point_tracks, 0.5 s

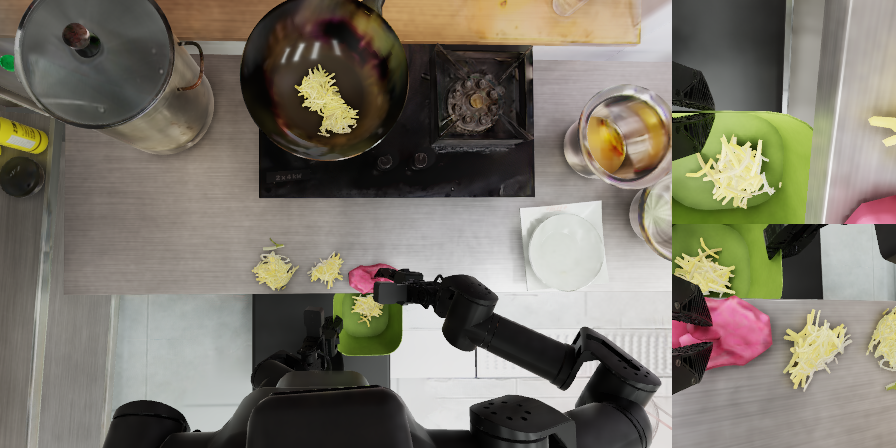R 118 160 1052, -44 1 90, 3 -100 3, 16. L -2 298 1174, 26 -24 94, 96 0 -26, 2. Camera 1095, 4 -1 -100
0: (403.6, 286.7, 0.944)
1: (377.7, 287.1, 1.052)
2: (378.1, 274.2, 1.053)
10: (324.4, 338.8, 1.062)
11: (338.7, 319.0, 1.171)
12: (331.9, 318.5, 1.177)

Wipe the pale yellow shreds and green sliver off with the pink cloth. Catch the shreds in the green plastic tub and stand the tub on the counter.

0: (400.7, 255.2, 0.946)
1: (375.4, 254.7, 1.054)
2: (376.2, 247.7, 1.054)
10: (313.4, 339.0, 1.060)
11: (328.4, 319.3, 1.170)
12: (322.4, 318.9, 1.175)
